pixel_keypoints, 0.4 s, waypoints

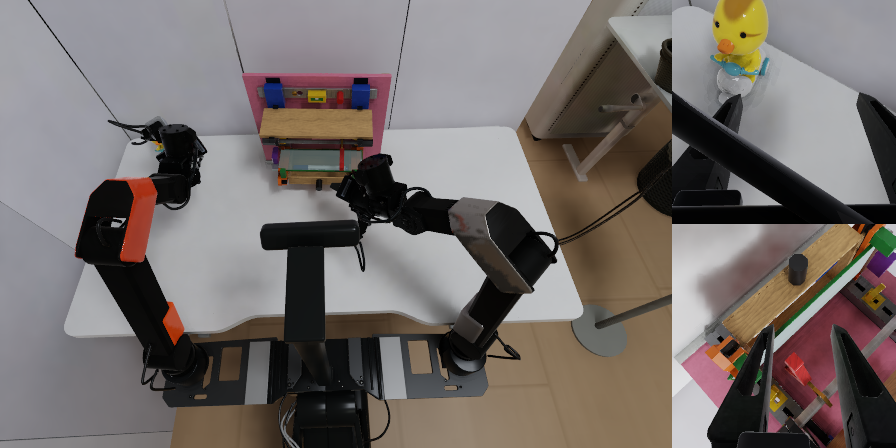R 7 -83 828, -57 -26 78, -71 -33 -62, 36. L -401 -209 897, -40 -53 75, 85 -53 7, 73. Camera 806, -1 -49 -87

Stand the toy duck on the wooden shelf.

R536463500512456503494440497 L349409573348367557314394530
